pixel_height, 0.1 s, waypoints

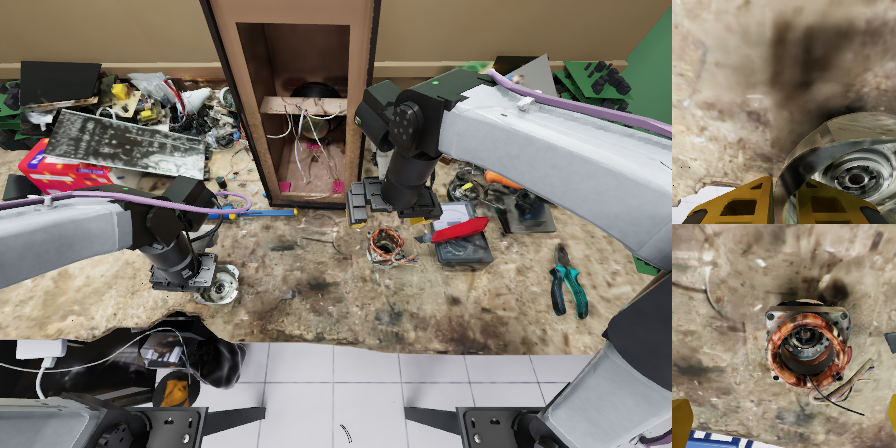R 89 422 272, -7 100 6, 99 7 10, 92. L -266 519 185, -11 99 -2, 99 11 0, 7. Camera 556, 0 85 53, 100 0 0

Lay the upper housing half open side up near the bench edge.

R392231116492501491501 L199284039501500500493
